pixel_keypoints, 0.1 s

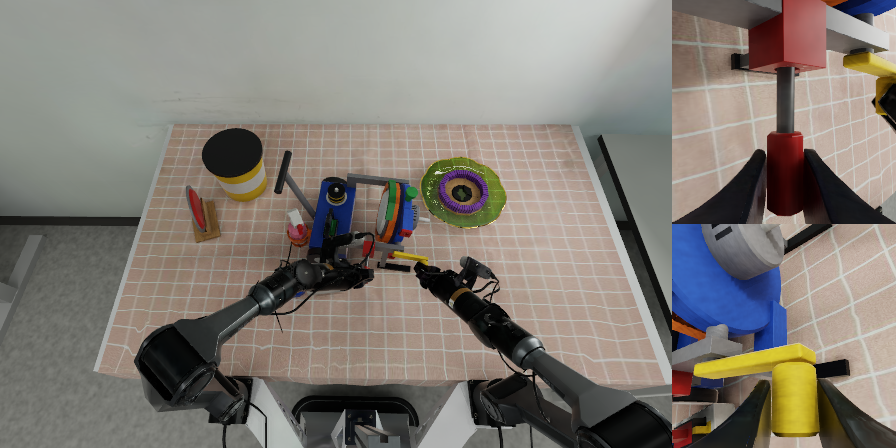R 211 110 879, -36 -35 86, 78 39 49, 24. L 68 126 865, 67 12 74, 74 -20 -64, 18. Camera 947, -2 -47 -88

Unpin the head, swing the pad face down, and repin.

R620598453583557464589561452 L494578500532578507525579494
